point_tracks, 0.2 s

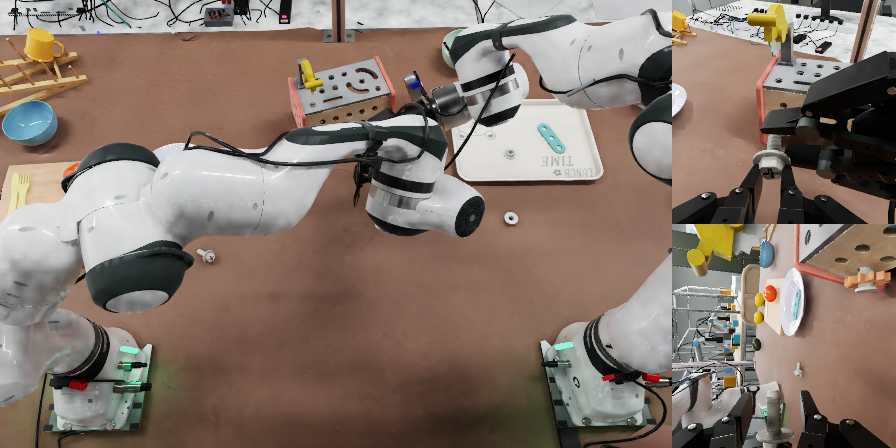R 51 -180 1022, -92 31 24, 33 27 90, 45. L 63 -141 1007, -41 -38 83, 86 -45 22, 19. Camera 1049, -2 -44 -90
0: (411.7, 122.0, 0.993)
1: (355.1, 135.4, 0.992)
2: (363.4, 148.2, 1.051)
10: (393.3, 174.9, 0.908)
11: (372.6, 154.9, 1.011)
12: (357.2, 162.5, 1.003)

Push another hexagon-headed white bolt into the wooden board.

0: (430.6, 116.0, 0.984)
1: (373.5, 129.5, 0.983)
2: (380.8, 142.8, 1.041)
10: (392.8, 180.4, 0.911)
11: (369.6, 161.2, 1.013)
12: (361.6, 164.8, 1.008)
